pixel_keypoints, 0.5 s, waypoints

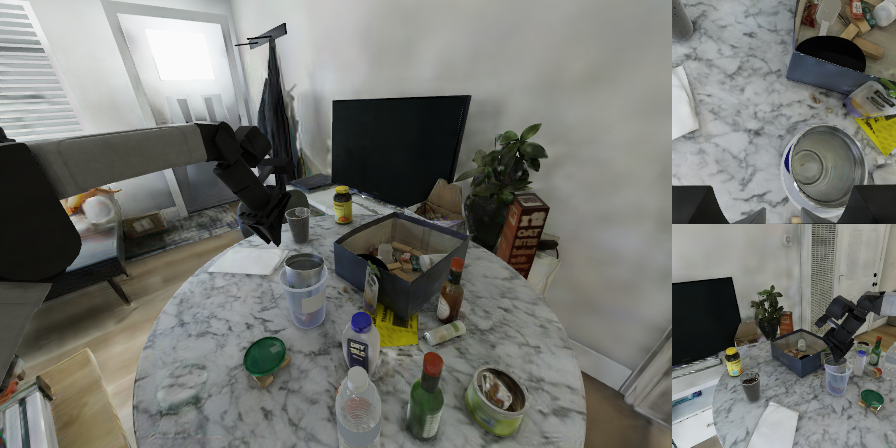R -148 38 577, 38 60 70, 82 13 -56, 29. Camera 511, -5 -89 -45

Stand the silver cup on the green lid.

R415490539442535526455540531
